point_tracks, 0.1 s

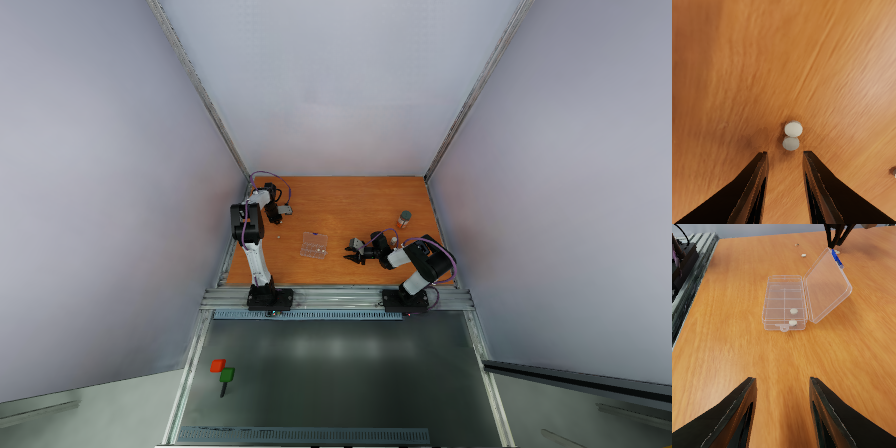R 53 143 967, -90 8 44, 17 -84 51, 36. L -328 -19 1101, -2 49 87, 42 80 -43, 25. Camera 967, 0 -50 -86
0: (370.7, 252.7, 0.914)
1: (346.0, 258.5, 0.952)
2: (347.7, 248.0, 0.981)
10: (271.5, 208.7, 0.997)
11: (278.3, 223.8, 1.092)
12: (276.0, 217.4, 1.111)

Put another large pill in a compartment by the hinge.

0: (370.7, 252.7, 0.914)
1: (345.9, 258.5, 0.952)
2: (347.6, 248.0, 0.981)
10: (271.4, 209.1, 0.997)
11: (278.6, 224.1, 1.093)
12: (276.4, 217.7, 1.112)
